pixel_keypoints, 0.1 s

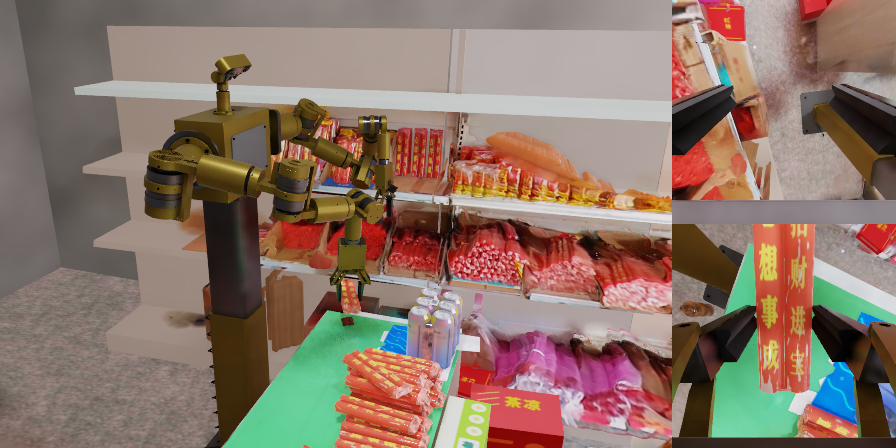R 43 235 1895, -3 82 57, 100 -2 8, 55. L 189 -12 2302, 3 97 25, -44 24 -87, 91. Camera 984, 0 -94 -34

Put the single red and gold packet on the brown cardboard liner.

R515565500505610500524609499 L547467474542517469557510467
